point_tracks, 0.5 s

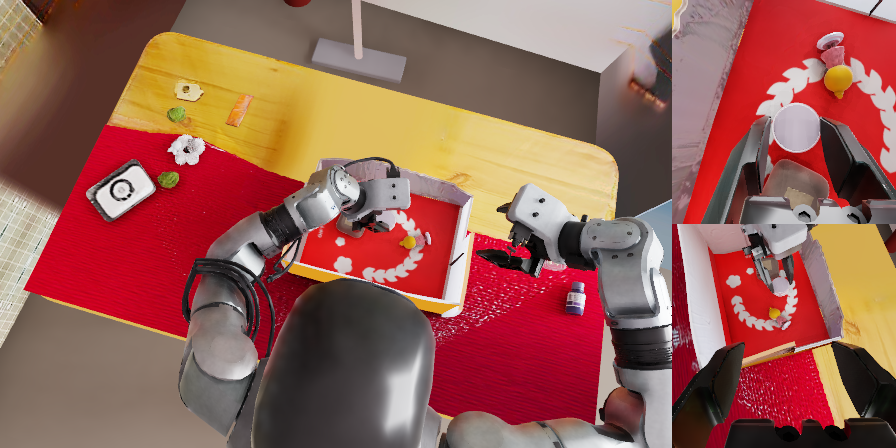R 228 11 628, -58 -9 81, 51 -82 27, 68. L 90 -10 791, 59 28 76, -2 94 -34, 37. Camera 787, -1 -31 -95
0: (580.4, 241.8, 0.530)
1: (481.7, 257.4, 0.616)
2: (506.8, 207.0, 0.640)
10: (348.3, 196.8, 0.700)
11: (386.1, 233.5, 0.782)
12: (385.5, 204.1, 0.801)

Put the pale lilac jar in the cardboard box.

0: (584.6, 241.3, 0.529)
1: (484.7, 256.3, 0.614)
2: (510.4, 206.0, 0.638)
10: (351.4, 200.2, 0.713)
11: (387.5, 226.5, 0.801)
12: (387.5, 216.3, 0.808)
